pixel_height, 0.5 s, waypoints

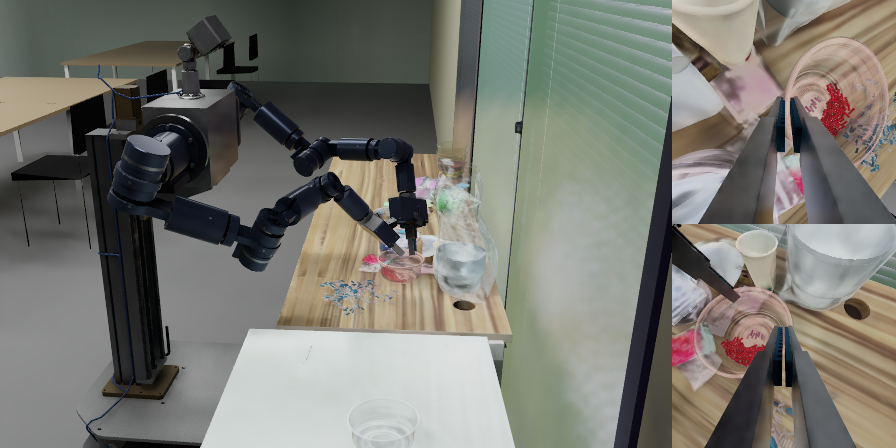R 179 741 1807, 62 73 27, 40 -1 -92, 3. L 232 789 1925, 9 89 -44, -58 -32 -75, 5. Camera 854, 0 34 94, 100 0 0

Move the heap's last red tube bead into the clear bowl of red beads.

R400256092500500500498 L413251065500500500495
